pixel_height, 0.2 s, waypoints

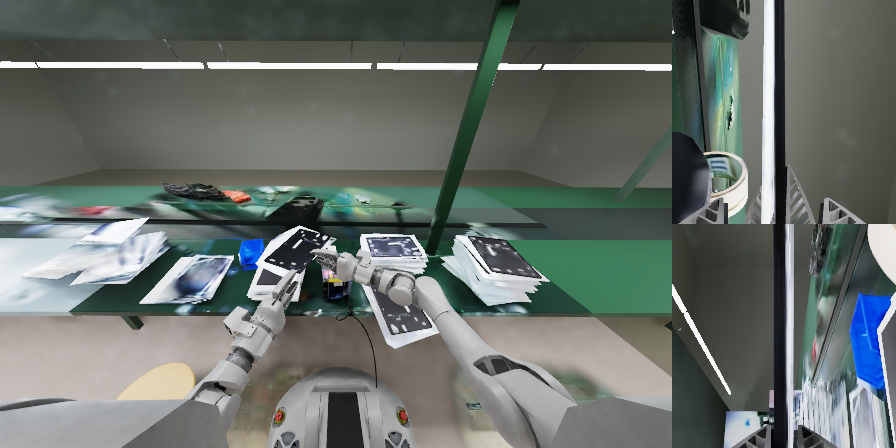R -81 468 577, -87 0 49, 1 100 1, 9. L -138 470 450, 29 0 96, 1 -100 0, 44. Base. Camera 672, 0 50 87, 100 0 0

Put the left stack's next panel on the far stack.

R321252205500508500491 L292282202500500500501 B500500500
